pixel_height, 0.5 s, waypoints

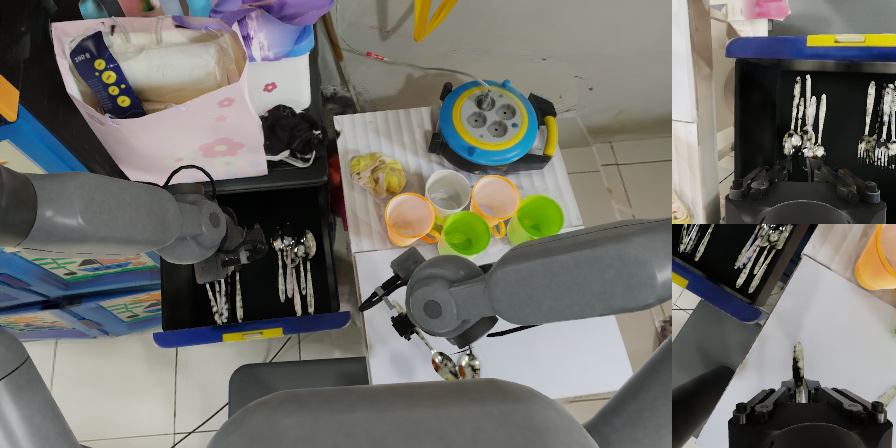R 126 911 173, -3 100 8, 79 -3 61, 12. L -142 937 310, 23 95 18, -95 26 -15, 19. Camera 976, 0 93 36, 100 0 0

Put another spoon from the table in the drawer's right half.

R402324065501489498488 L260249039500500500501
